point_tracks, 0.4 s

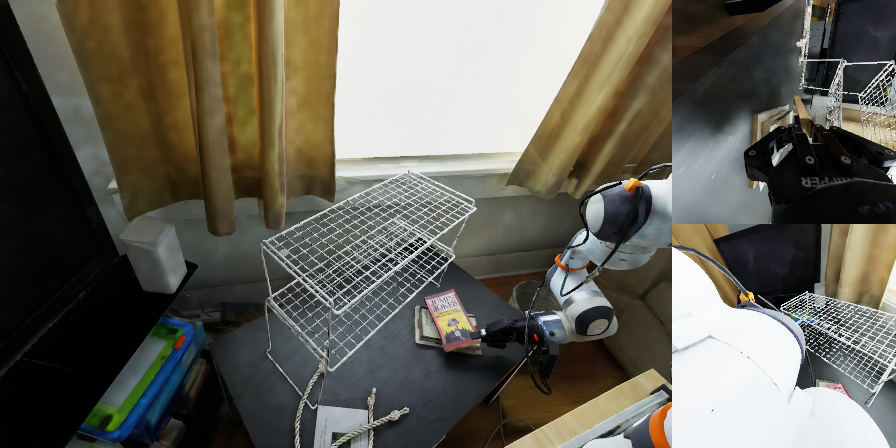R 396 323 927, -97 18 15, -24 -72 -65, 16. Camera 868, 7 -78 -62
0: (520.0, 332.0, 0.908)
1: (475.1, 340.5, 0.939)
2: (475.6, 334.2, 0.915)

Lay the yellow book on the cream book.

0: (517.8, 334.1, 0.917)
1: (473.7, 341.7, 0.938)
2: (474.1, 338.2, 0.926)
